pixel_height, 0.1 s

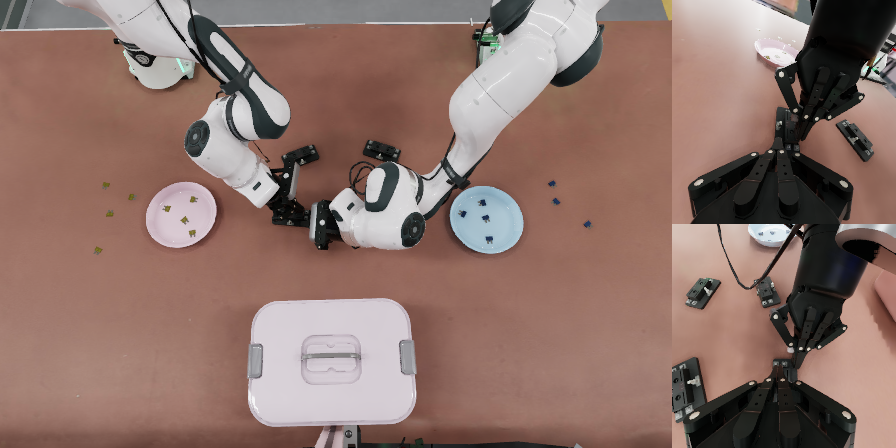R -121 993 409, 46 89 -4, -10 0 -100, 3. L -100 1012 374, -67 68 29, 10 -31 94, 0. Camera 1034, -2 94 35, 100 2 0

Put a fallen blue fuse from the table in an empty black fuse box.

R298209041500500500522 L307224019500500500499
